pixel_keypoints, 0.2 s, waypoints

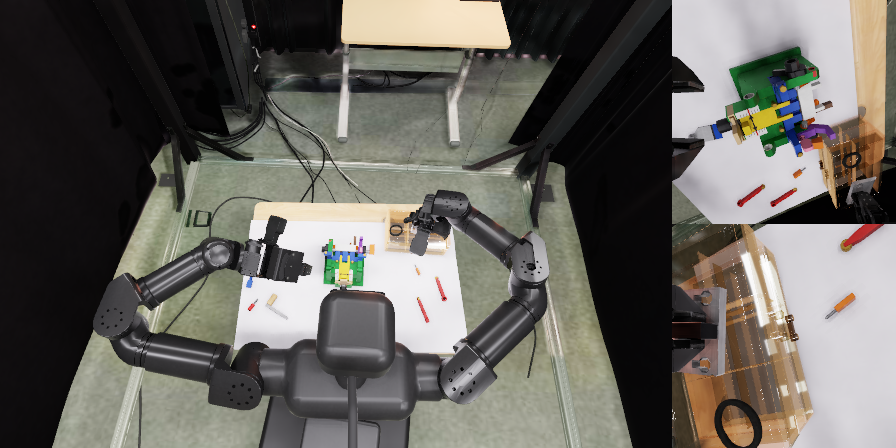R 306 12 1327, 9 23 97, -94 -31 16, 12. L -102 136 1160, 58 20 79, 78 13 -61, 36. Camera 1337, 1 -46 -89

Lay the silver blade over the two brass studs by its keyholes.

R589488470586502474580499472 L440559499473568502462564497
